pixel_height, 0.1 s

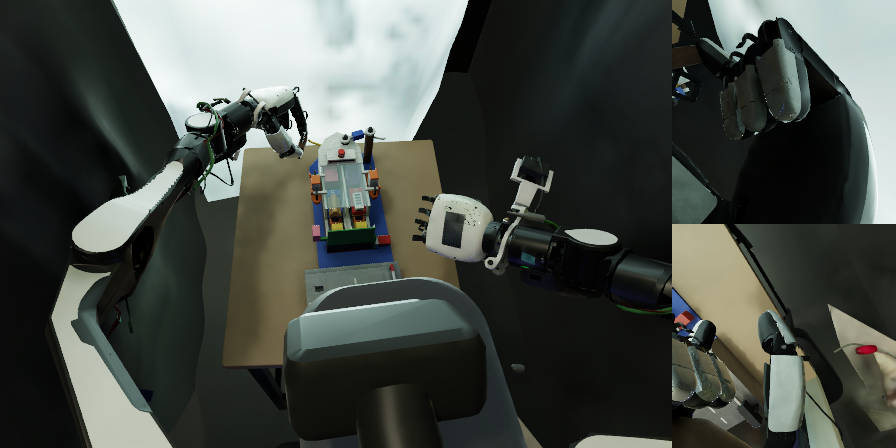R 213 639 354, 1 100 2, 92 0 -38, 44, tips 42 108 67, 46 39 74, 22 75 5, 35 74 -9, 46 75 -28. L -68 688 600, 86 47 -18, 22 -3 98, 33, tips 39 -102 73, 39 -44 75, 22 -73 14, 35 -74 -2, 50 -73 -16. Camera 765, 1 86 51, 100 -1 0

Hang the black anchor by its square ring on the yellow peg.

R457235125500500500505t500499500i500501500m500500500 L300143074500500500467t500500500i500500500m500500500
